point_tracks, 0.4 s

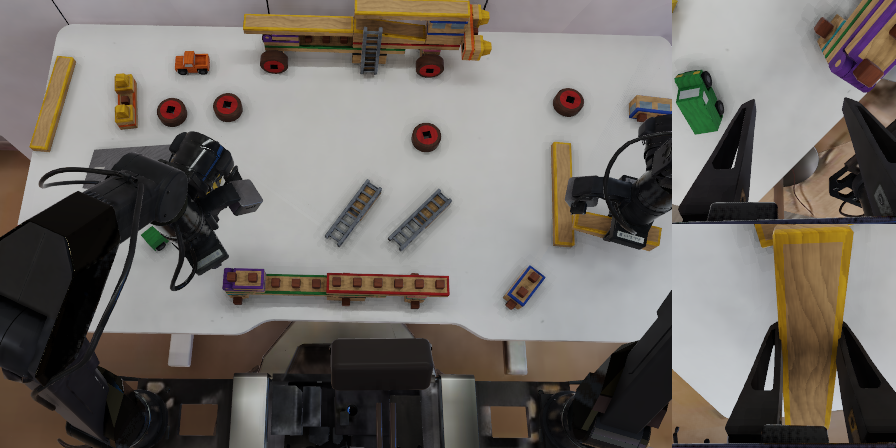R 445 6 943, 0 34 94, 30 -90 33, 31. L -192 35 865, 3 31 95, 54 80 -27, 55. Camera 954, 0 -32 -95
0: (648.2, 199.4, 0.830)
1: (608.7, 242.3, 0.934)
2: (613.2, 213.8, 0.951)
10: (183.8, 223.0, 0.751)
11: (218.6, 268.5, 0.855)
12: (194.4, 227.7, 0.875)

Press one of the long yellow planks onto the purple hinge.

0: (631.5, 202.4, 0.815)
1: (593.3, 235.0, 0.926)
2: (597.7, 224.6, 0.931)
10: (160.9, 208.0, 0.753)
11: (208.4, 247.5, 0.859)
12: (171.9, 217.3, 0.876)
